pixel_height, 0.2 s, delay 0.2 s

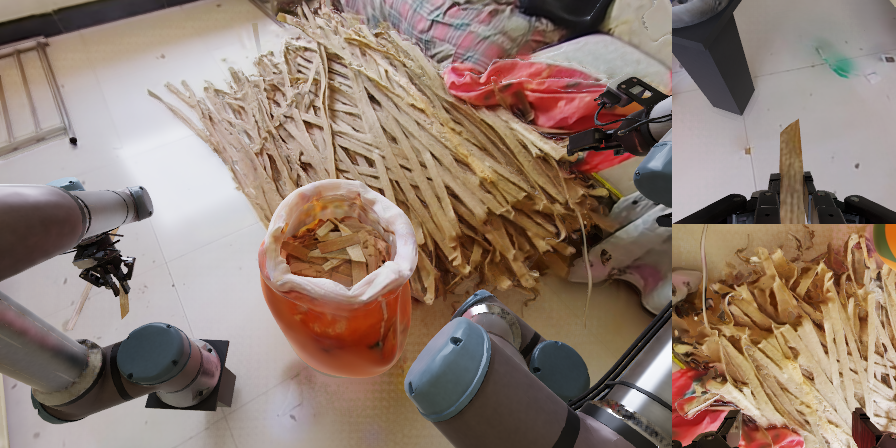R 516 521 506, 2 86 51, -100 1 1, 88. L -559 946 375, 14 89 -43, -96 2 -28, 20. Camera 1265, 2 85 53, 100 -2 0

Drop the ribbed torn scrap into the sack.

L142258397504508501480
